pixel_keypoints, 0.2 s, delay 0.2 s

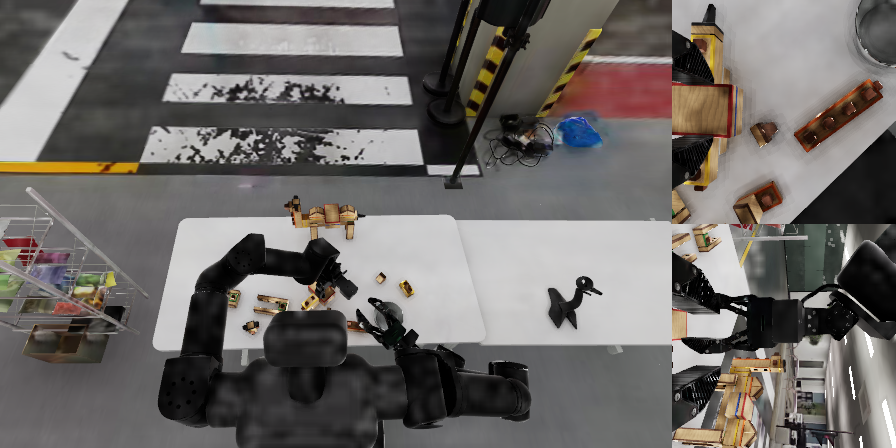R 97 281 1222, -67 -63 39, 74 -56 36, 47. L -32 251 1368, 0 53 85, -69 61 -39, 47. Camera 1429, 2 -53 -85

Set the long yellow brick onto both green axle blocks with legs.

R554662500520634498536612501 L491581514484610512499590515
